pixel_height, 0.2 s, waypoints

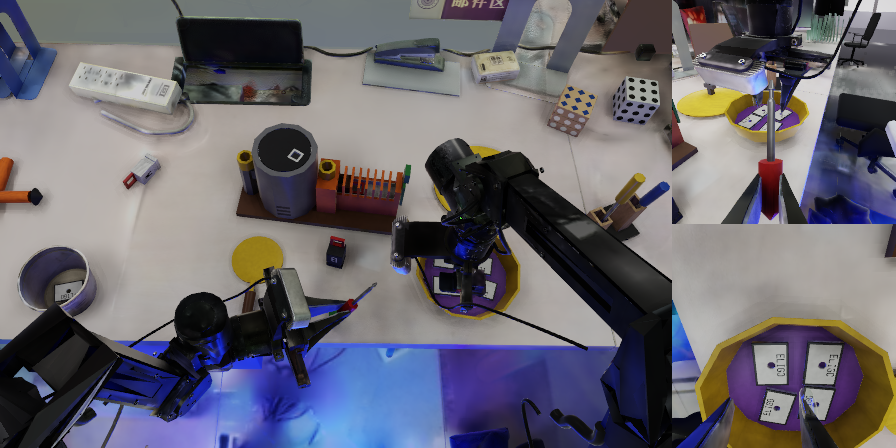R 180 762 332, 0 100 -1, 10 1 100, 42. L 14 730 262, 94 9 31, 32 -3 -95, 14. Camera 840, 1 88 47, 100 -1 0

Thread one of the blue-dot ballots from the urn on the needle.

R455272079501501501501 L342308120506501497486
